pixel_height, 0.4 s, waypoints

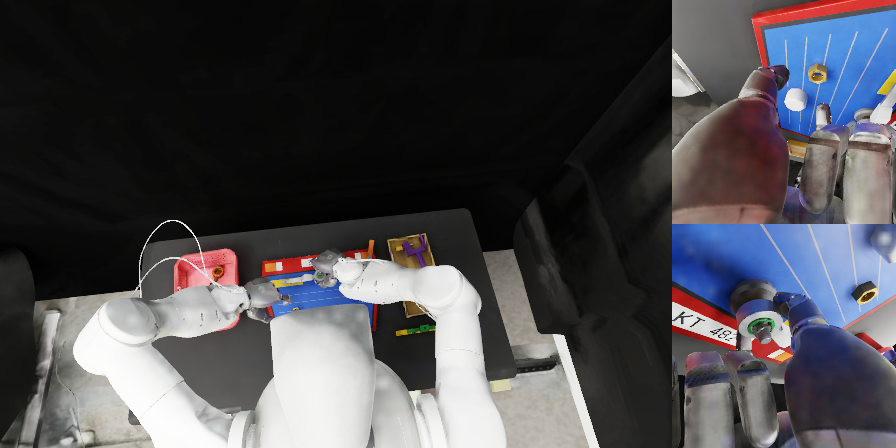R -61 1253 400, -18 98 -6, 29 0 -96, 38, tips -52 -71 198, -49 -119 198, -26 -77 96, -8 -80 90, 10 -87 79. L -193 1194 273, 13 99 -10, 61 0 79, 46, tips -51 69 196, -50 124 197, -25 79 99, -6 81 93, 14 87 83. Camera 1295, -1 90 43, 100 1 0

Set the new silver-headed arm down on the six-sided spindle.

R321276040500500500462t500500500i500500500 L277310101500500500499t500500500i500500500
